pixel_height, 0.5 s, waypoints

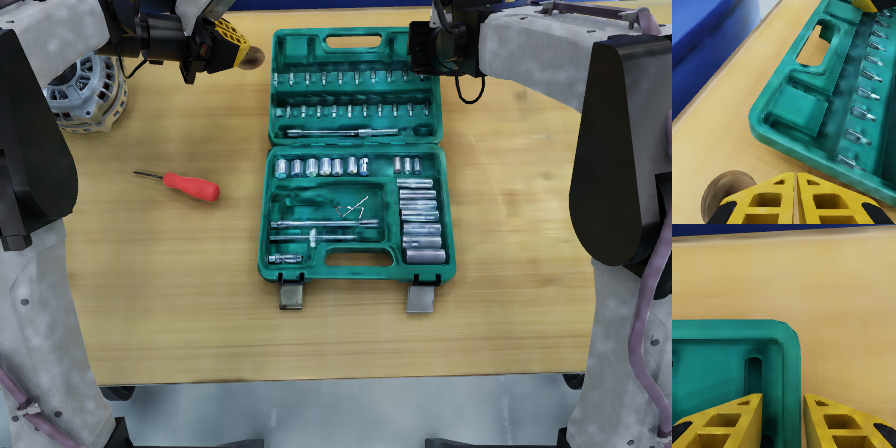R 137 523 504, -3 76 65, 100 3 0, 19. L -143 492 492, 80 49 35, 40 0 -92, 0. Camera 578, -1 92 40, 100 1 0

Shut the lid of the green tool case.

R450025136549502496481 L241048083498500498501
